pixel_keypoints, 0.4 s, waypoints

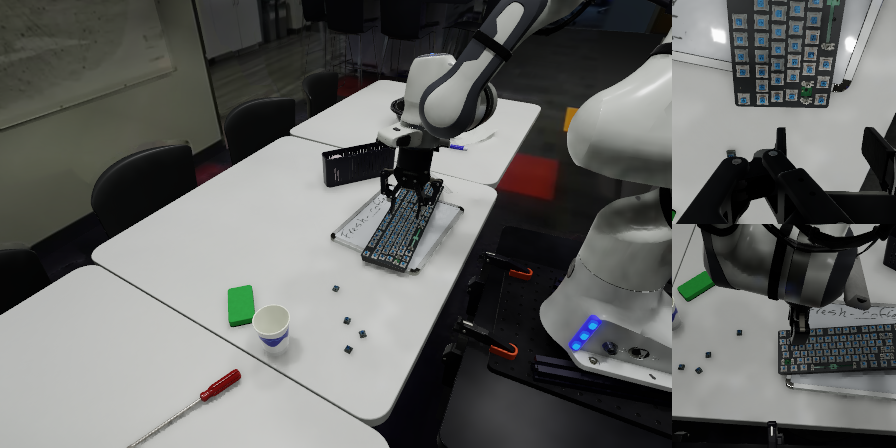R 164 -28 899, -7 88 47, 91 25 -32, 60. Camera 689, -2 -80 -60

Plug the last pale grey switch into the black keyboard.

done
